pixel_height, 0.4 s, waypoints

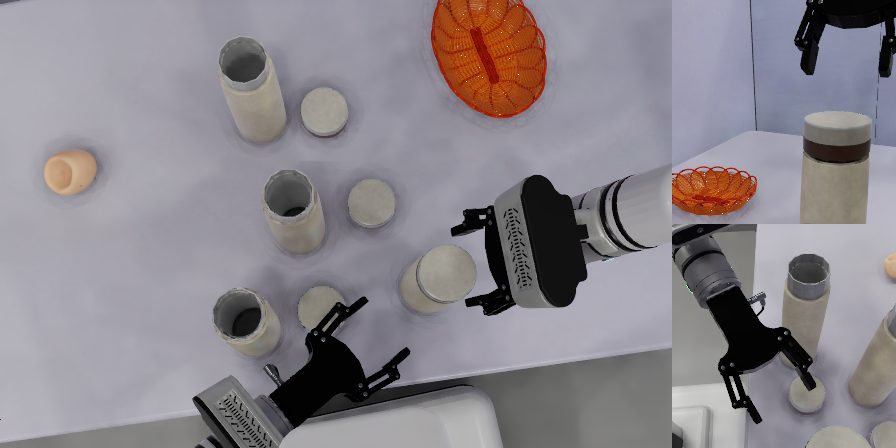R 130 939 109, -48 87 -9, -18 0 98, 63. L 44 1045 50, 74 26 62, 63 2 -77, 63. Camera 1214, 0 99 16, 100 0 0

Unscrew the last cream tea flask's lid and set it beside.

R489263275500508502501 L382325169501501501501
